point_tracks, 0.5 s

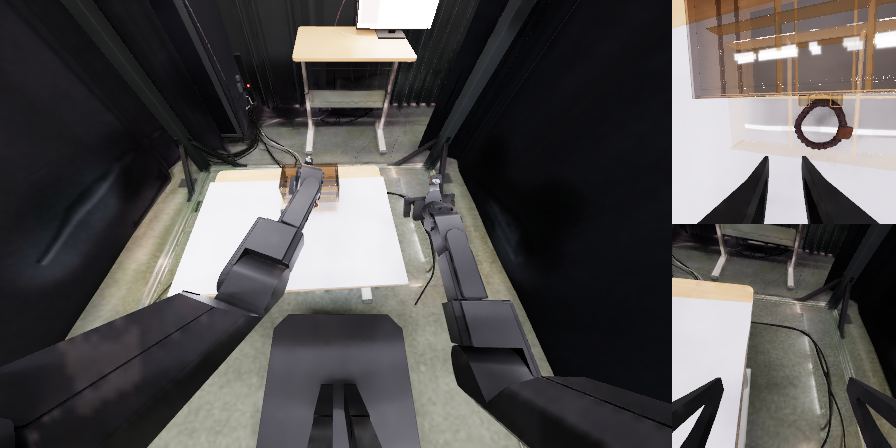R 289 -84 633, 7 -48 88, 99 -8 -13, 99. L -126 -100 691, -31 20 93, 95 14 28, 26. Base. Camera 660, 1 -51 -86
0: (435.8, 214.4, 0.528)
1: (403.6, 200.7, 0.641)
2: (440.6, 197.1, 0.626)
10: (307.1, 183.5, 0.579)
11: (308.0, 197.9, 0.697)
12: (295.5, 195.6, 0.685)
base: (0.000, 0.000, 0.000)

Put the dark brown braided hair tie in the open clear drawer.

10: (299.6, 189.7, 0.525)
11: (305.9, 196.3, 0.647)
12: (292.1, 194.7, 0.637)
